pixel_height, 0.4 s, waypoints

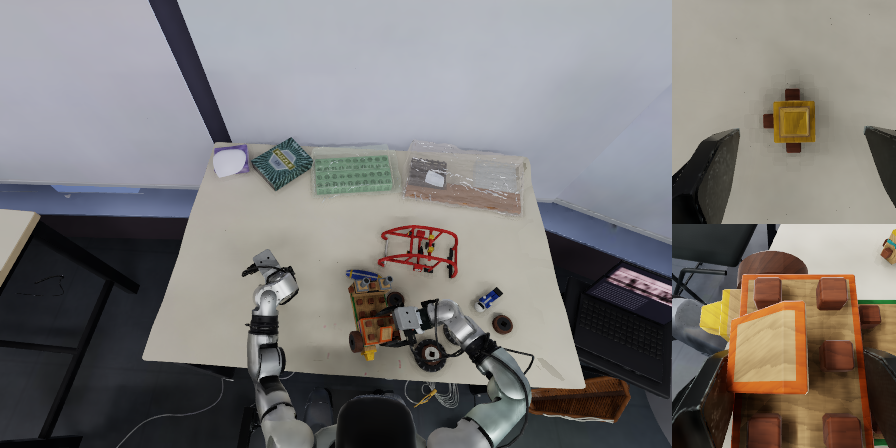R 108 893 183, -87 48 -13, -16 -3 99, 63. L -175 931 327, -28 87 40, 82 0 58, 70. Camera 1021, 0 88 48, 100 0 0

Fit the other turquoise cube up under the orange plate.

R381330128500500500486 L273281071502500500487
